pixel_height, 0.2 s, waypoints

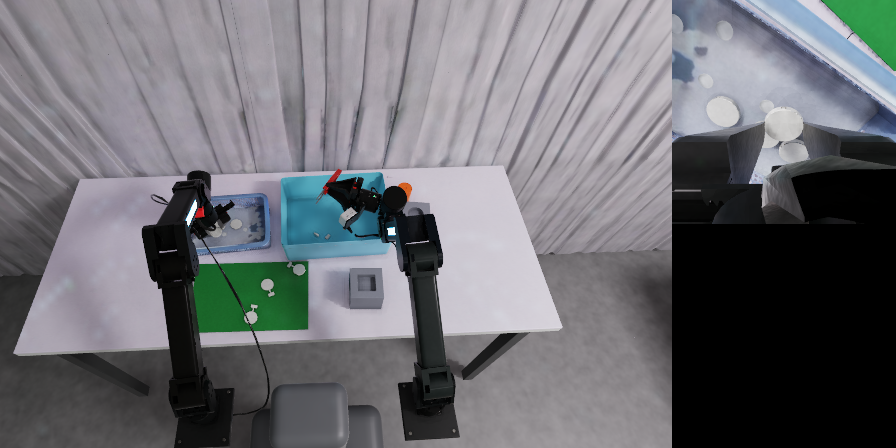R -10 890 710, -95 -14 27, -12 99 8, 26. L -360 1054 671, -2 99 16, -77 8 -63, 35. Camera 1096, 1 83 55, 100 -1 0

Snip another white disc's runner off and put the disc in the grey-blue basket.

R330188206500500500499 L214232036496501500465
